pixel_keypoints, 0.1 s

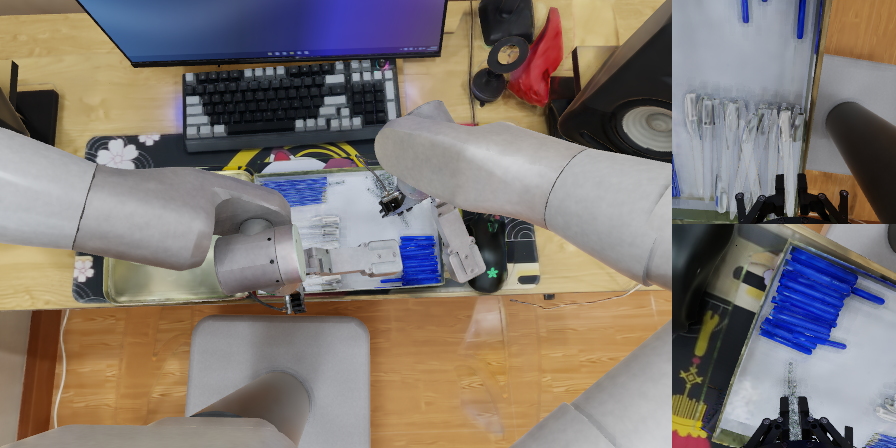R 110 -28 748, 1 24 97, -90 43 -10, 9. L -59 92 708, 7 22 97, 16 96 -23, 13. Camera 768, -1 -23 -97

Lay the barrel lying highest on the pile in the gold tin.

R579440500573470500560480500 L451575509465601508463575506
